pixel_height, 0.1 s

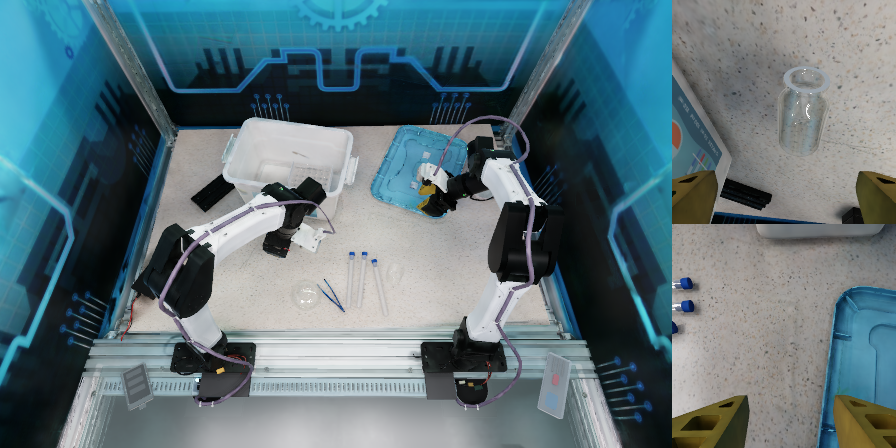R 228 827 547, -68 72 15, 20 -1 98, 40. L -149 852 455, -25 93 26, -30 19 -94, 68. Camera 959, 0 87 50, 100 0 0

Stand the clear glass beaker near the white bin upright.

R422200133500500500501 L281236096502505501501
